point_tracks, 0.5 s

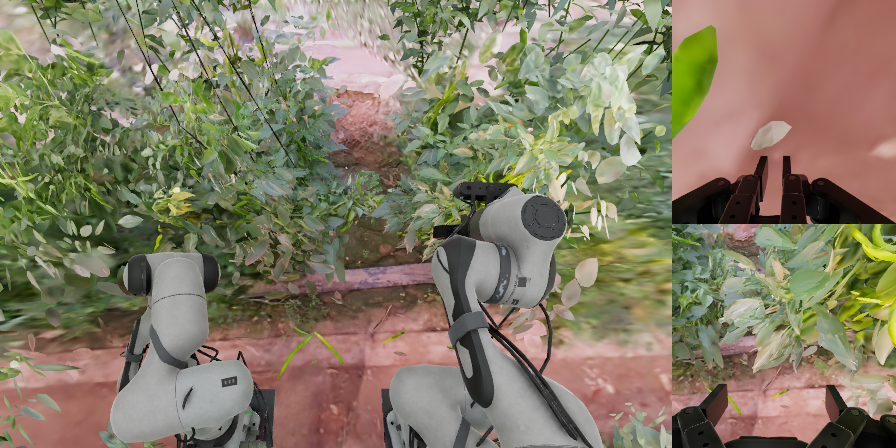R 287 28 918, -4 10 99, 100 4 4, 88. L -603 572 1396, -31 66 69, 53 72 -45, 17. Camera 1509, 2 -54 -84
0: (479.1, 231.6, 0.799)
1: (435.4, 235.0, 0.916)
2: (481.0, 236.9, 0.920)
10: (167.3, 371.1, 1.314)
11: (168.7, 389.1, 1.388)
12: (165.2, 379.8, 1.404)

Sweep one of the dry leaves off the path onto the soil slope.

10: (174.5, 367.3, 1.322)
11: (174.6, 385.9, 1.394)
12: (171.1, 376.7, 1.411)
